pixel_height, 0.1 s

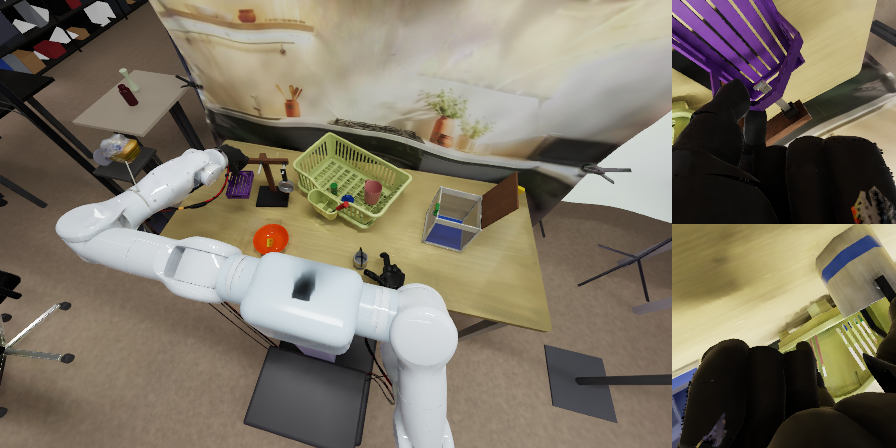R 158 982 396, -69 33 65, -69 -1 -72, 72, tips -16 -91 213, -9 -192 200, -4 -126 111, 10 -126 101, 20 -115 89. L -374 790 718, 25 97 -2, 2 1 100, 7, tips 19 147 191, 21 157 180, -1 135 104, 16 126 89, 28 121 85. Camera 1042, 0 86 52, 100 0 0

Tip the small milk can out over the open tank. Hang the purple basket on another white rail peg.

R383262084500500497498t500500500i500500500m500500500 L242170252501500499493t500500500i500500500
